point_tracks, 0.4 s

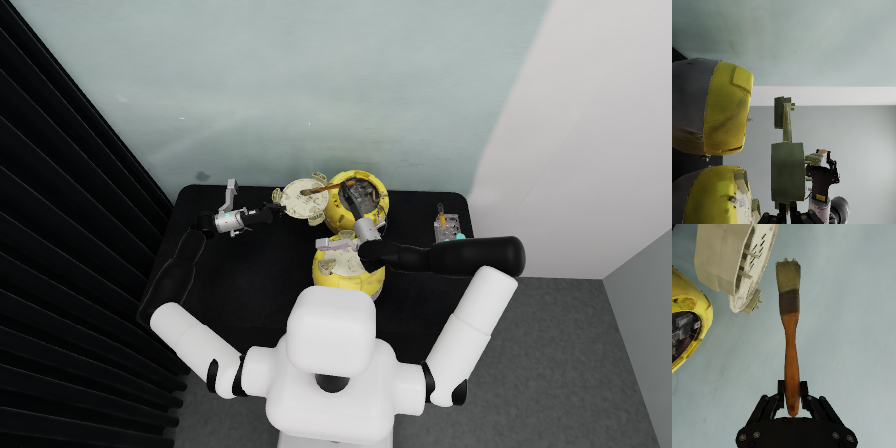R 24 -110 1193, -33 -78 53, -45 -36 -82, 18. L -164 -48 1284, 97 -22 8, -5 -53 -85, 4. Camera 1346, 0 -53 -85
0: (358.3, 218.5, 1.130)
1: (346.7, 190.0, 1.209)
2: (341.2, 184.5, 1.178)
10: (248.0, 217.0, 1.274)
11: (284.4, 206.8, 1.274)
12: (285.6, 211.0, 1.294)

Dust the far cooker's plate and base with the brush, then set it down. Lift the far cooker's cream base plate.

0: (335.8, 204.7, 1.086)
1: (313.5, 173.7, 1.134)
2: (307.9, 175.7, 1.123)
10: (247.8, 216.7, 1.274)
11: (284.3, 206.8, 1.275)
12: (285.3, 210.3, 1.292)
